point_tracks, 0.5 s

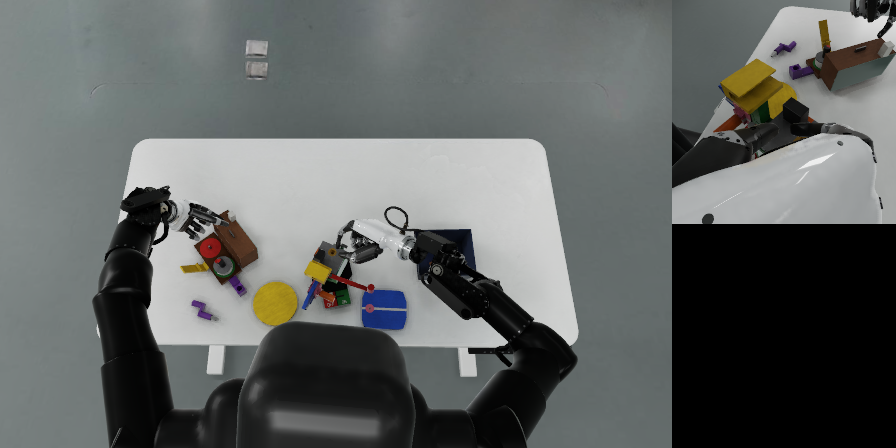R 4 62 1115, -83 42 36, -26 -87 41, 11, tips -20 122 198, -20 160 220, -32 110 174, -53 115 167, -72 125 156. L -276 -6 1199, 87 14 47, -43 -22 87, 47, tips 30 108 190, 32 188 200, 39 126 149, 60 131 142, 82 135 135. Camera 1221, -2 -40 -92
0: (383.5, 229.2, 1.072)
1: (339.6, 257.2, 1.109)
2: (336.0, 245.1, 1.121)
3: (-0.020, 0.122, 0.198)
4: (-0.020, 0.160, 0.220)
5: (-0.032, 0.110, 0.174)
6: (-0.053, 0.115, 0.167)
7: (-0.072, 0.125, 0.156)
10: (172.8, 214.4, 1.143)
11: (220.1, 218.7, 1.228)
12: (226.5, 224.6, 1.170)
13: (0.030, 0.108, 0.190)
14: (0.032, 0.188, 0.200)
15: (0.039, 0.126, 0.149)
16: (0.060, 0.131, 0.142)
17: (0.082, 0.135, 0.135)

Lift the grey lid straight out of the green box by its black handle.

0: (410.0, 239.0, 1.029)
1: (364.3, 270.8, 1.063)
2: (358.3, 251.2, 1.083)
3: (-0.019, 0.119, 0.200)
4: (-0.020, 0.165, 0.220)
10: (172.8, 214.5, 1.143)
11: (219.9, 218.6, 1.230)
12: (226.6, 224.8, 1.168)
